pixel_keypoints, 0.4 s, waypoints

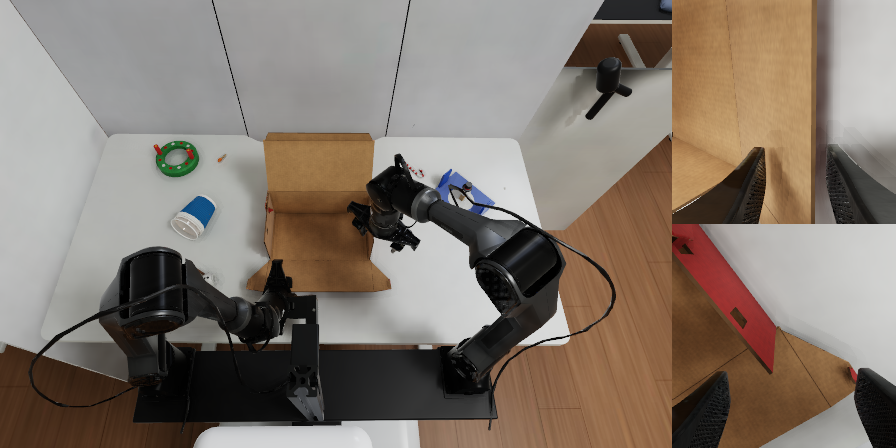R 98 33 897, 2 44 90, 82 50 -27, 69. L -117 147 941, 9 -16 98, -1 99 16, 32. Camera 933, 1 -48 -88

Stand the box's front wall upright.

R549485500526506501562539499 L439622502452607500452582502
